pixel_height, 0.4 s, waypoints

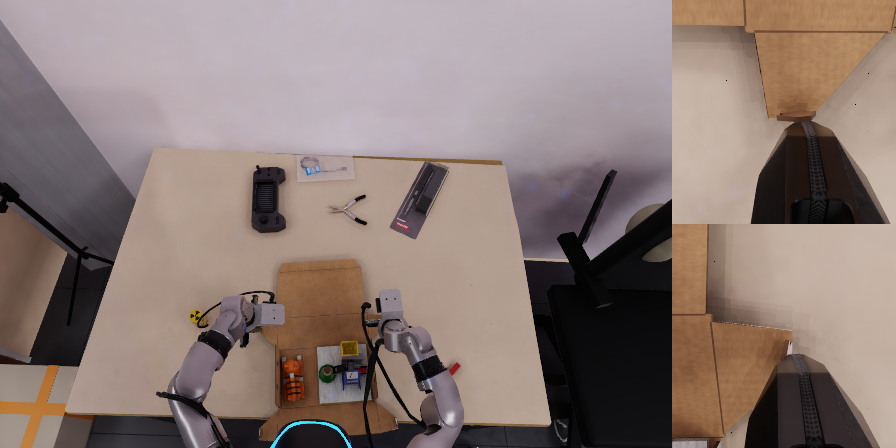R 143 1051 304, -4 87 49, 100 0 8, 0. L -178 1053 280, 16 99 0, 8 -1 -100, 0. Camera 1098, 1 87 48, 100 -2 0

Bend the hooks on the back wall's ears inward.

R386319053500497500500 L257328050500498498500
